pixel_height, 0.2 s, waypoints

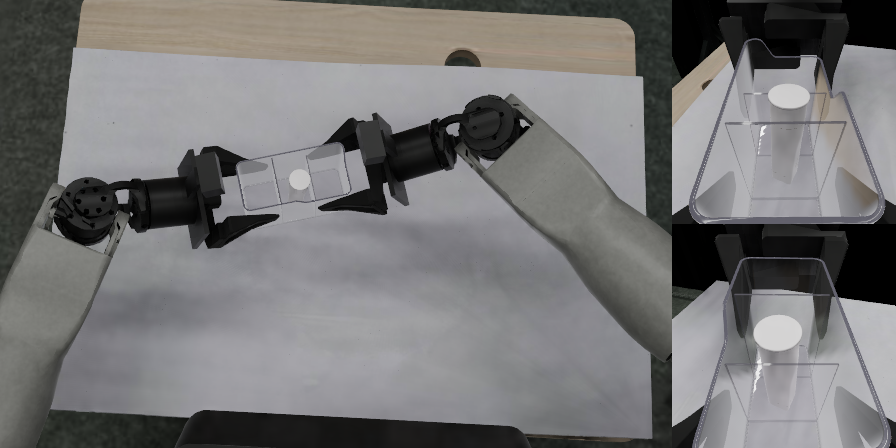R -15 1133 337, -93 32 -20, -21 -1 98, 62. L -88 1132 322, 92 35 20, 21 1 -98, 62. Camera 1272, 0 97 24, 100 0 0

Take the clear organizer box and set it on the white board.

R323181139500500500488 L263193140500500500493
